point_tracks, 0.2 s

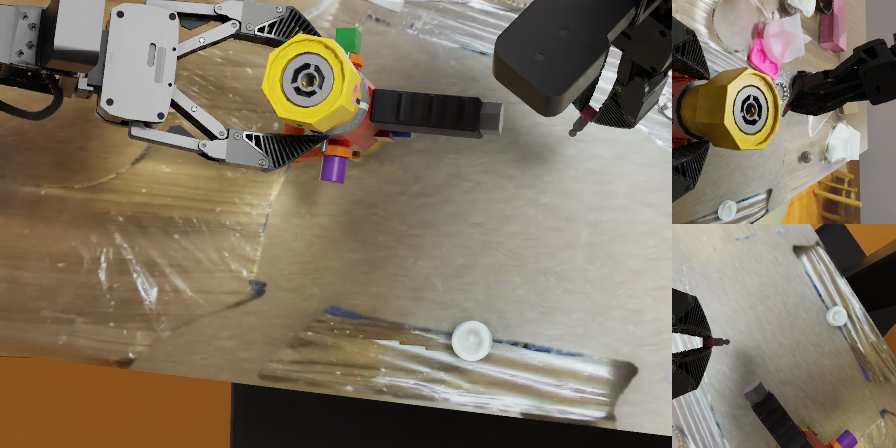R 184 -86 805, 1 38 93, -72 -64 27, 10. L -6 -92 834, 96 12 27, -11 99 -6, 57. Camera 901, -25 -8 -96
0: (635.7, 9.4, 0.694)
1: (611.9, 115.9, 0.801)
2: (579.0, 89.8, 0.809)
10: (165.0, 72.8, 0.801)
11: (322.3, 149.7, 0.831)
12: (333.6, 46.6, 0.836)

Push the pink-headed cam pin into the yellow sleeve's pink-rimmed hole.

0: (621.8, 0.7, 0.670)
1: (581.6, 107.1, 0.779)
2: (562.2, 86.3, 0.784)
10: (165.0, 72.8, 0.801)
11: (325.3, 122.1, 0.833)
12: (330.6, 74.0, 0.835)
